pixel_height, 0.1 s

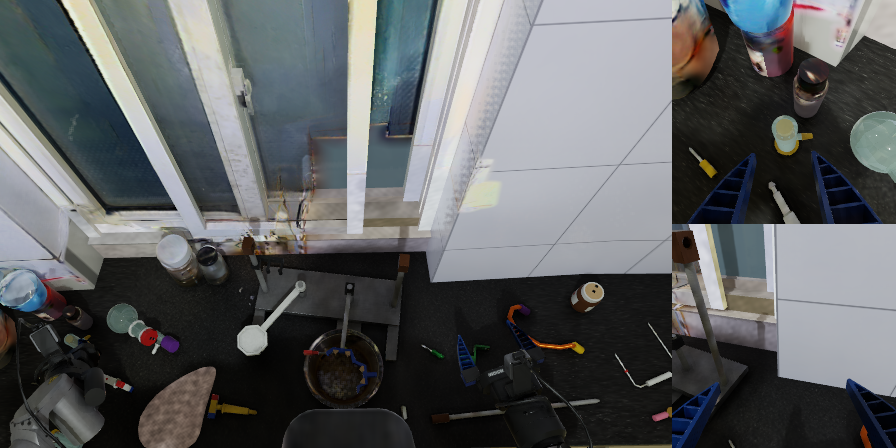R 291 1107 304, -27 26 93, 96 -3 28, 102. L -615 1205 299, -43 71 56, 79 0 61, 43. Camera 1316, -1 89 45, 100 2 0

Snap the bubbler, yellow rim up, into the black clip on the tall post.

L071349107500500500499
